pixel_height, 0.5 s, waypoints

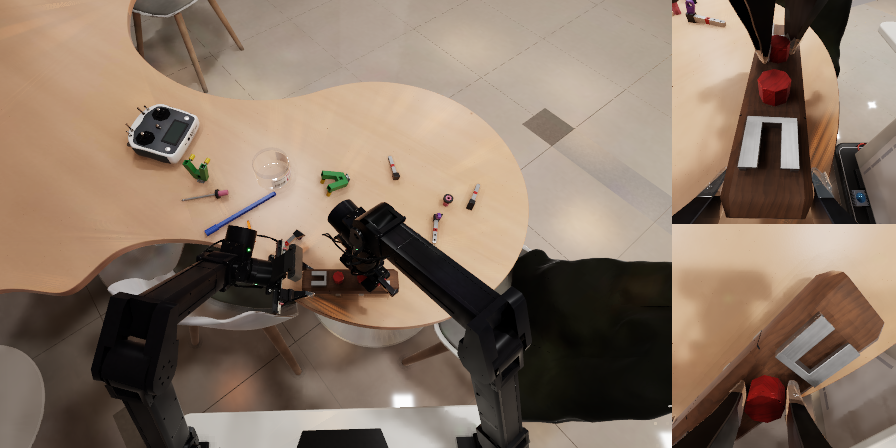R 54 802 299, -1 100 -1, 64 0 -77, 28. L -68 832 299, 87 50 0, 1 -1 -100, 54. Camera 877, -1 88 48, 100 1 0

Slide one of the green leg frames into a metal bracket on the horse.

R362277075500499500515 L309282044500500500511
